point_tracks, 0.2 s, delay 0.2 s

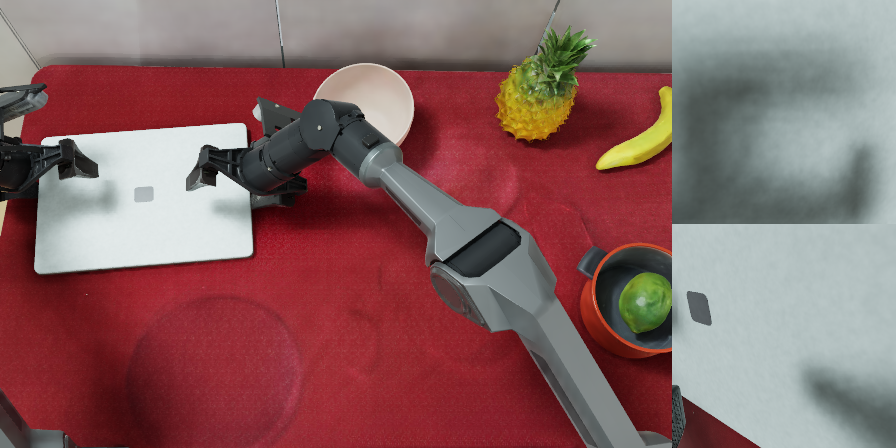R -154 -47 1001, -68 30 67, 73 20 65, 99. L -387 -64 1015, 42 13 90, 89 -24 -38, 100. Camera 961, 0 -37 -93
0: (279.7, 159.0, 0.921)
1: (188.6, 180.0, 0.962)
2: (260.0, 200.2, 1.040)
10: (-10.1, 161.5, 0.908)
11: (94.6, 167.7, 0.993)
12: (31.3, 189.9, 1.038)

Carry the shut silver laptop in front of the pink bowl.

0: (273.0, 152.4, 0.893)
1: (178.3, 173.1, 0.932)
2: (251.6, 194.5, 1.012)
10: (-15.1, 149.8, 0.884)
11: (93.8, 156.1, 0.965)
12: (31.1, 178.7, 1.015)
